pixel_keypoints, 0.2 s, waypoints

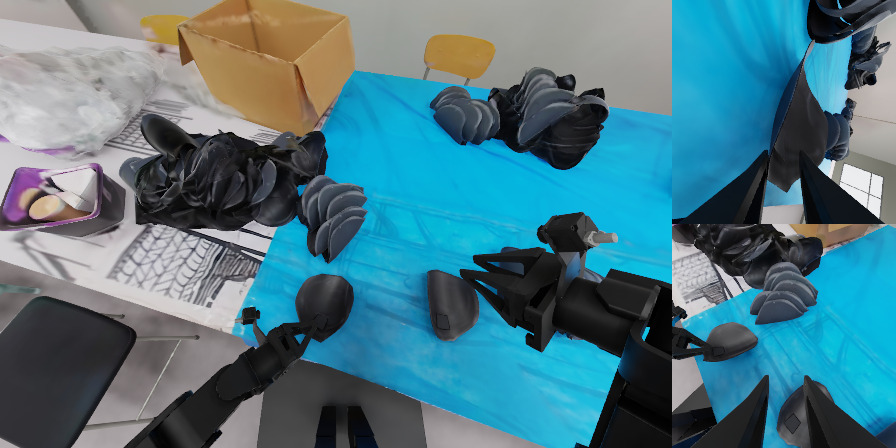R 191 61 308, -51 -21 83, 76 -56 33, 29. L -57 223 477, 66 -23 71, 40 -70 -59, 27. Base. Camera 569, 0 -50 -87

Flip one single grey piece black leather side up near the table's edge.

R771637502627586499648549504 L423718503478652499470667506 B499499500
